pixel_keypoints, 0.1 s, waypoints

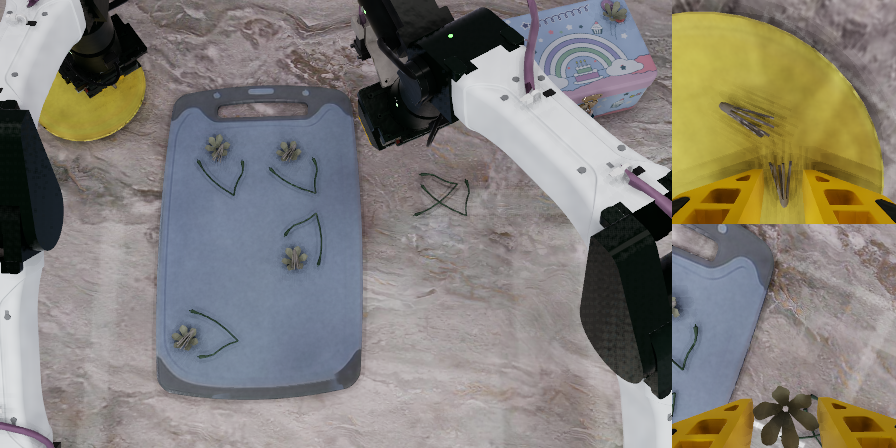R 69 -118 862, -14 7 99, 91 -39 15, 33. L -297 -191 998, -13 18 97, 79 -57 21, 20. Camera 871, -2 -36 -93

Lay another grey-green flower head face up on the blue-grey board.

R564318471519355476558331474 L256226503285272502262293504
